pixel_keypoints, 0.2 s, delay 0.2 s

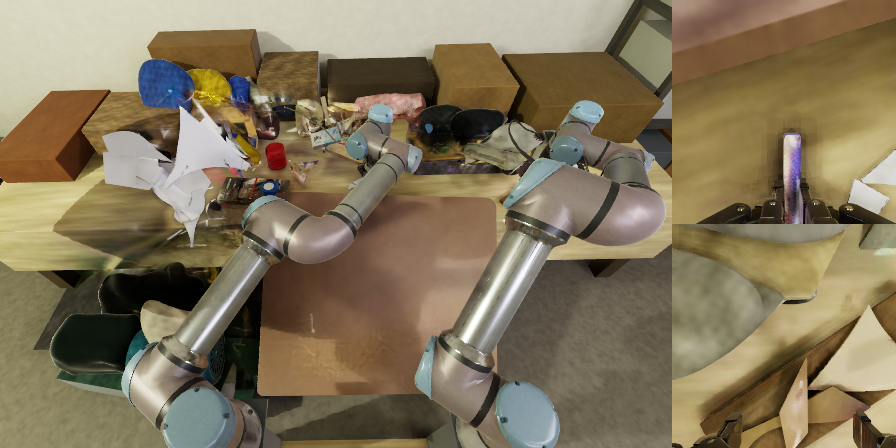R 702 -145 1186, 1 55 84, 100 -1 -1, 88. L 145 -151 1280, 2 63 78, -94 -24 22, 13. Camera 922, -2 -63 -78

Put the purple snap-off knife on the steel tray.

R714403500681439500712439500 L540400486535436486540438489
